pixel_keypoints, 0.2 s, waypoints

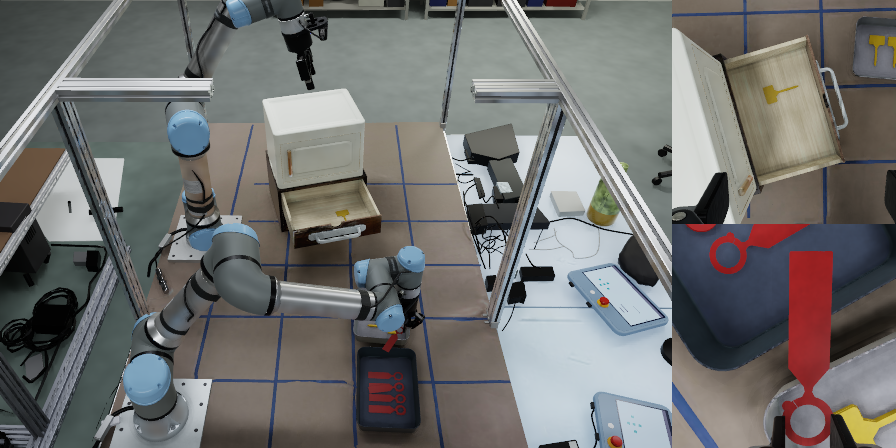R 202 321 1718, -2 73 68, -85 -37 38, 28. L -71 -424 1640, 26 71 65, -1 68 -74, 87. Camera 1490, 0 -74 -68

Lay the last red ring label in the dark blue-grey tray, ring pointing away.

R568654474567694477562687474 L464234500476301502477277498
